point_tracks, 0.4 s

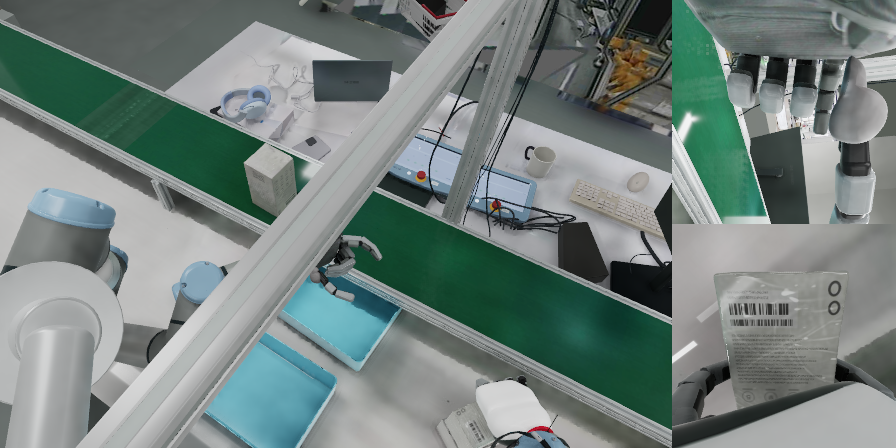R 342 419 1052, 1 58 81, -38 -75 54, 84, tips -28 67 215, -29 172 215, -33 93 138, -54 91 136, -77 93 132. L 51 106 1016, 84 44 -31, 54 -69 48, 99, tips 5 69 206, 4 189 204, 21 107 130, 41 110 127, 63 116 119. Camera 1278, 0 -58 -82
0: (508.3, 400.5, 0.954)
1: (506.4, 439.5, 1.024)
2: (479.8, 393.8, 1.079)
3: (-0.028, 0.067, 0.215)
4: (-0.029, 0.172, 0.215)
5: (-0.033, 0.093, 0.138)
6: (-0.054, 0.091, 0.136)
7: (-0.077, 0.093, 0.132)
10: (313.0, 248.5, 1.054)
11: (374.1, 254.0, 1.045)
12: (345.2, 295.8, 0.987)
13: (0.005, 0.069, 0.206)
14: (0.004, 0.189, 0.204)
15: (0.021, 0.107, 0.130)
16: (0.041, 0.110, 0.127)
17: (0.063, 0.116, 0.119)

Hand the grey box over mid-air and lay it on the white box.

0: (506.3, 402.5, 0.962)
1: (498.4, 430.5, 1.044)
2: (484.0, 405.5, 1.075)
4: (-0.028, 0.172, 0.215)
10: (313.0, 248.4, 1.053)
11: (375.0, 252.7, 1.047)
12: (344.3, 297.0, 0.986)
14: (0.004, 0.188, 0.204)
